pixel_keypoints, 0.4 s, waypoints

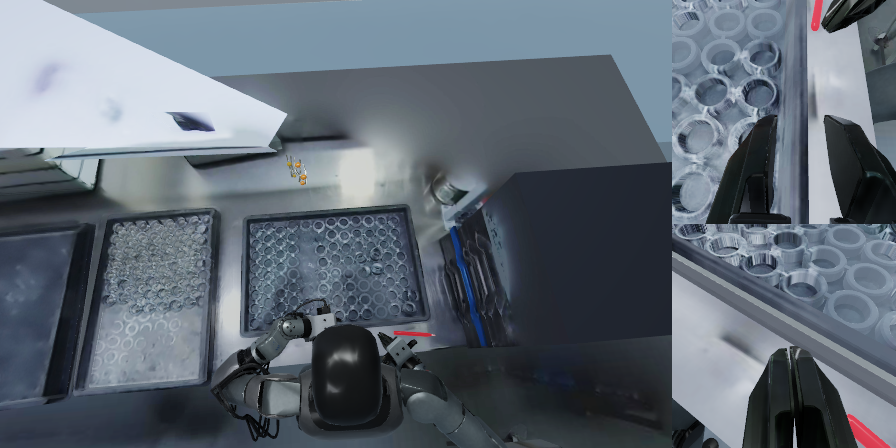R 130 321 941, -56 -45 69, 77 -59 23, 0. L 7 286 915, 79 16 60, 9 92 -37, 26. Camera 1053, 1 -37 -93

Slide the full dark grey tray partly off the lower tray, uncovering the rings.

R566700526536659525541652525 L468657535503665534502645531
